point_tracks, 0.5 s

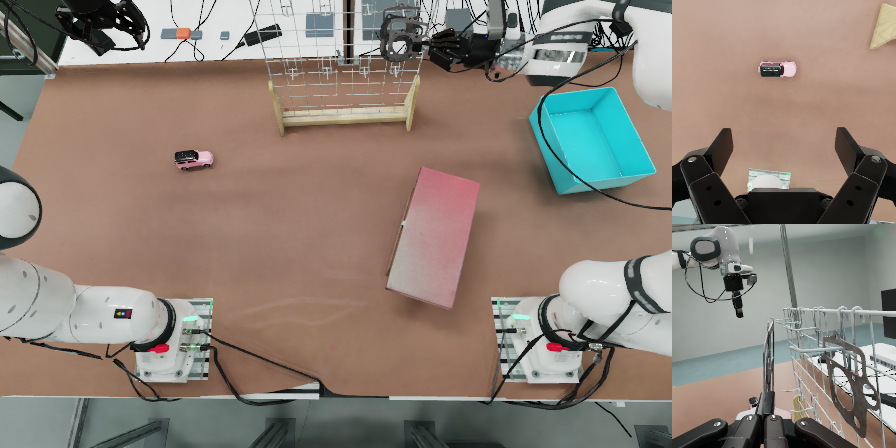R 195 -424 806, -98 -15 11, 18 -86 48, 3. L -477 -389 758, 2 36 93, 99 -13 3, 89. Camera 1033, -4 -33 -94
0: (469.4, 50.8, 0.792)
1: (417.4, 49.2, 0.800)
2: (418.1, 43.5, 0.811)
10: (85.7, -1.7, 0.646)
11: (147.9, 48.1, 0.760)
12: (99.0, 53.4, 0.757)

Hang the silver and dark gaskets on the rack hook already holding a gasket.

0: (468.1, 52.3, 0.797)
1: (416.4, 50.4, 0.805)
2: (417.0, 45.4, 0.815)
